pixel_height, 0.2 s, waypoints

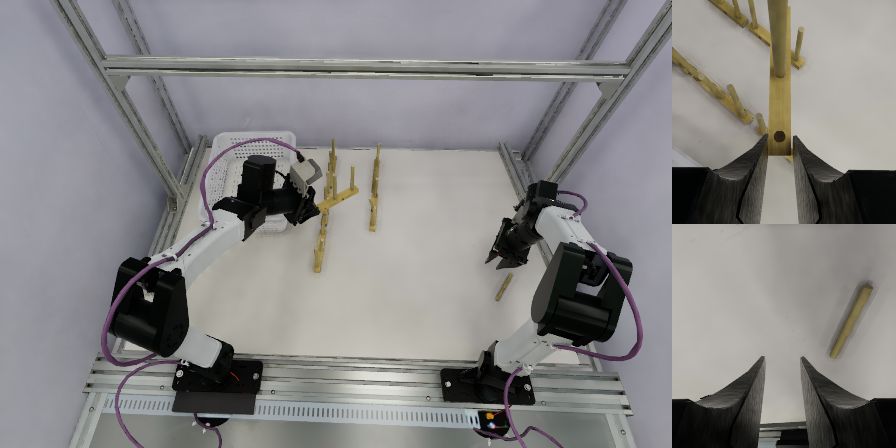R 395 847 456, -7 97 24, 87 17 -45, 26. L -62 733 548, 74 47 48, 55 -1 -83, 18. Camera 928, -1 83 56, 100 1 0

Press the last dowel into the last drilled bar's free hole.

R504268077483509498501 L315207195500500500482
